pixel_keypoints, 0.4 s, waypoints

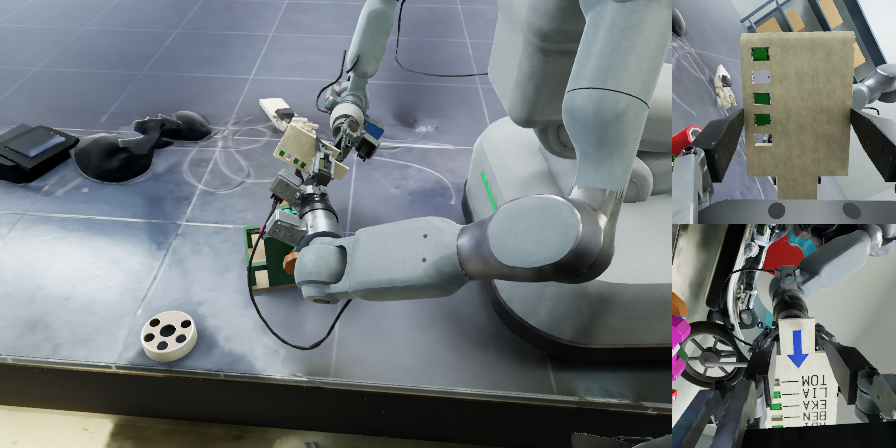R 6 -123 1073, -10 59 -80, 50 -66 -56, 40. L -55 -134 1034, -13 -70 70, 50 -66 -56, 79. Camera 873, 0 -76 -65

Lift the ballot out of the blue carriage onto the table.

R509364510498419510511389513 L478459500479381511465413489
